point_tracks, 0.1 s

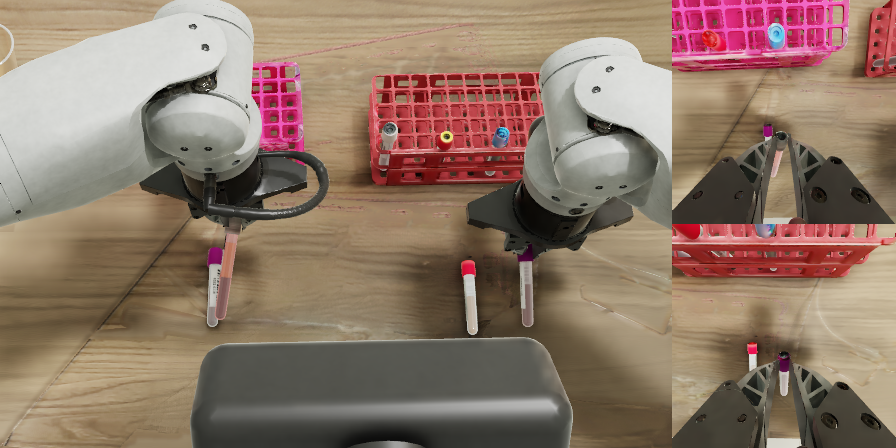R 194 26 883, -1 41 91, 100 -1 2, 14. L -103 -4 875, -1 40 91, 100 -1 2, 15. Camera 852, 2 -46 -89
0: (555.3, 198.1, 0.774)
1: (509.8, 250.2, 0.883)
2: (543.4, 249.9, 0.884)
10: (220.4, 164.3, 0.765)
11: (251.1, 219.7, 0.875)
12: (215.8, 220.0, 0.875)

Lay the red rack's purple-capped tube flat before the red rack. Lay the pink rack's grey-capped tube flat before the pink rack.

0: (554.8, 198.4, 0.774)
1: (512.5, 250.4, 0.883)
2: (540.4, 250.1, 0.884)
10: (220.6, 162.3, 0.767)
11: (243.1, 219.8, 0.876)
12: (222.9, 219.9, 0.875)
